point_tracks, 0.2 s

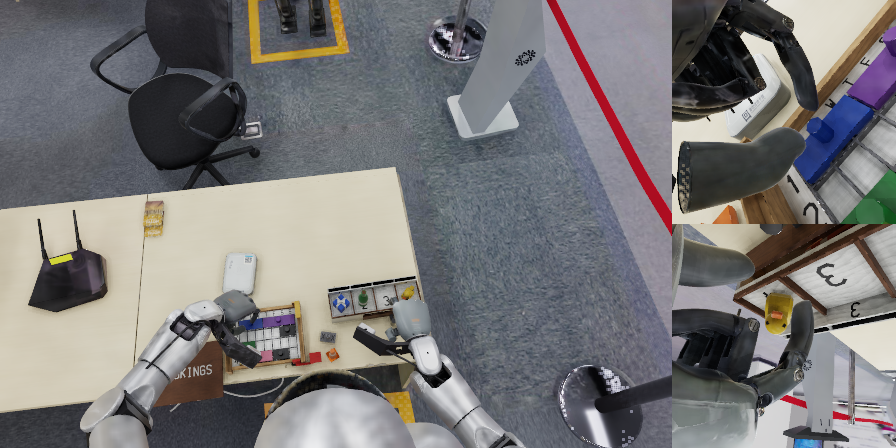R 154 236 1257, -8 26 96, -39 -90 22, 32, tips -51 145 34, -14 181 84, -19 120 31, -40 123 35, -59 115 34. L -233 266 1277, -8 51 86, -69 59 -41, 19, tips 45 -120 83, 40 -147 118, 16 -111 61, -1 -116 67, -23 -112 66. Camera 1305, -2 -46 -89
0: (404.9, 310.3, 1.142)
1: (399.1, 323.9, 1.252)
2: (391.0, 305.3, 1.263)
3: (-0.051, 0.145, 0.034)
4: (-0.014, 0.181, 0.084)
5: (-0.019, 0.120, 0.031)
6: (-0.040, 0.123, 0.035)
7: (-0.059, 0.115, 0.034)
10: (243.8, 308.6, 1.174)
11: (242.0, 329.9, 1.269)
12: (253.5, 319.8, 1.285)
13: (0.045, -0.120, 0.083)
14: (0.040, -0.147, 0.118)
15: (0.016, -0.111, 0.061)
16: (-0.001, -0.116, 0.067)
17: (-0.023, -0.112, 0.066)

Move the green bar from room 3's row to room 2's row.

0: (404.9, 310.3, 1.142)
1: (399.3, 324.2, 1.251)
2: (390.8, 305.0, 1.263)
3: (-0.051, 0.146, 0.034)
4: (-0.014, 0.180, 0.084)
10: (243.2, 319.5, 1.156)
11: (239.0, 338.1, 1.253)
12: (252.8, 325.7, 1.272)
13: (0.044, -0.120, 0.084)
14: (0.040, -0.148, 0.118)
